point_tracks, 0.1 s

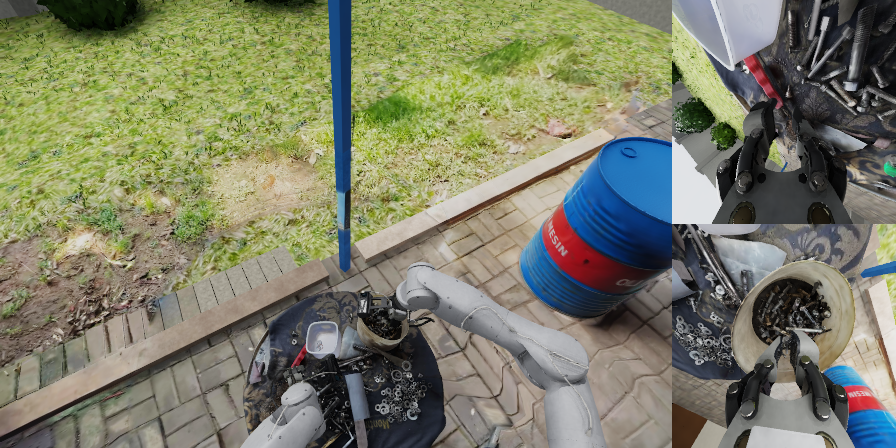R 153 291 1065, -27 56 78, 10 -79 60, 10. L -114 445 1001, -17 12 98, 35 93 -5, 19. Camera 1115, 0 -61 -79
0: (402.0, 303.8, 0.971)
1: (385.6, 323.3, 1.056)
2: (385.7, 314.0, 1.074)
10: (299.3, 392.9, 0.883)
11: (299.1, 384.4, 1.000)
12: (294.4, 371.6, 1.002)

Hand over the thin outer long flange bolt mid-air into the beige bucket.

0: (402.0, 303.7, 0.971)
1: (385.5, 322.5, 1.057)
2: (385.7, 314.8, 1.072)
10: (299.4, 393.5, 0.885)
11: (299.0, 385.3, 1.001)
12: (294.3, 372.3, 1.003)
